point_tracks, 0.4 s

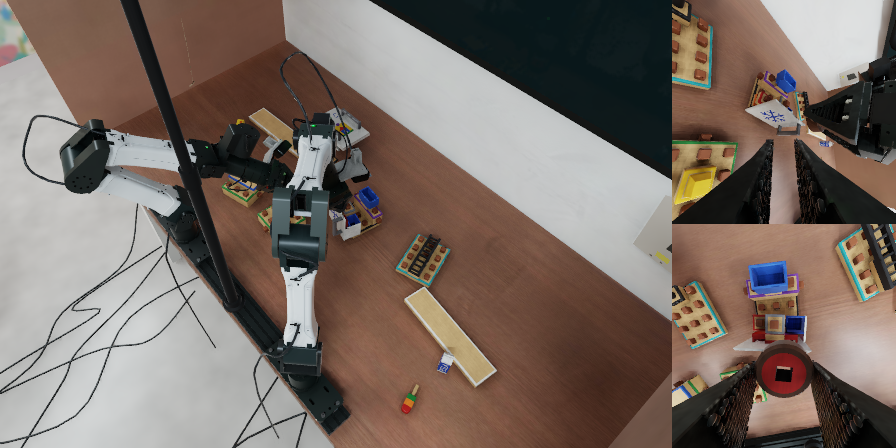R 1 -61 1175, 23 46 86, 43 74 -52, 51. L -98 -96 1199, 87 30 39, 43 -7 -90, 24. Camera 1070, 0 -59 -81
0: (324.2, 172.7, 1.072)
1: (330.1, 189.5, 1.193)
2: (342.5, 210.0, 1.156)
10: (252.7, 170.0, 1.152)
11: (300.4, 184.9, 1.180)
12: (294.2, 187.4, 1.219)

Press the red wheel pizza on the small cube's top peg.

0: (330.9, 164.4, 1.091)
1: (339.7, 186.9, 1.202)
2: (344.9, 195.7, 1.186)
10: (253.5, 171.6, 1.152)
11: (300.9, 187.7, 1.177)
12: (294.7, 190.5, 1.217)
